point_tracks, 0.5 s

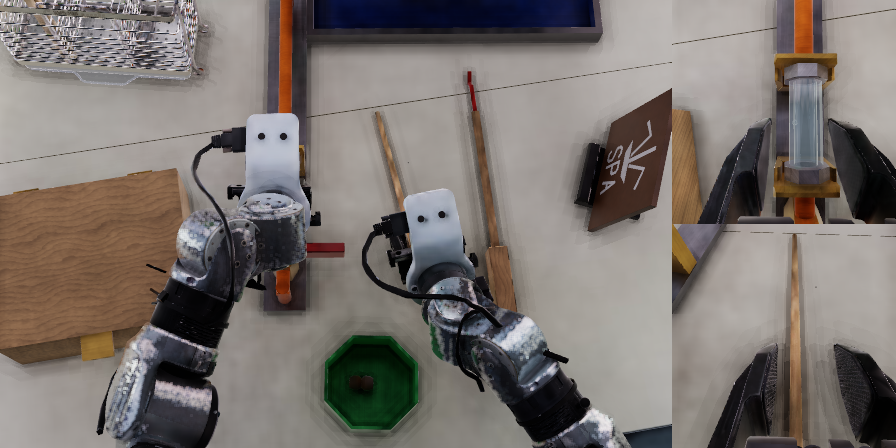R 83 -3 961, -17 -58 80, 97 -22 5, 36. L -57 -39 927, -1 -29 96, 100 -1 1, 37. Camera 930, 0 -32 -95
0: (444.9, 293.3, 0.865)
1: (389.0, 226.6, 0.960)
2: (440.5, 214.9, 0.962)
10: (273.7, 219.2, 0.812)
11: (308.1, 185.9, 0.928)
12: (252.5, 186.3, 0.927)

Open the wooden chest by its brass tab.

0: (500.0, 329.6, 0.817)
1: (437.4, 254.4, 0.913)
2: (499.0, 245.4, 0.916)
10: (227.9, 267.0, 0.776)
11: (279.2, 214.5, 0.885)
12: (219.7, 209.3, 0.887)
